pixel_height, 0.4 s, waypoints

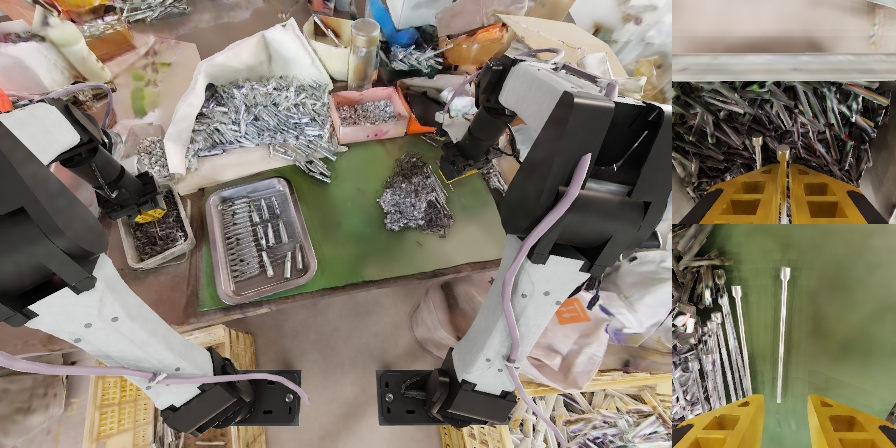R 270 513 374, 1 100 3, 94 -2 35, 23. L -382 523 278, 2 100 -1, 87 -2 50, 3. Camera 550, 0 90 44, 100 0 0

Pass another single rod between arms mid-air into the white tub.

R456174036500500500501 L151214028499500502497
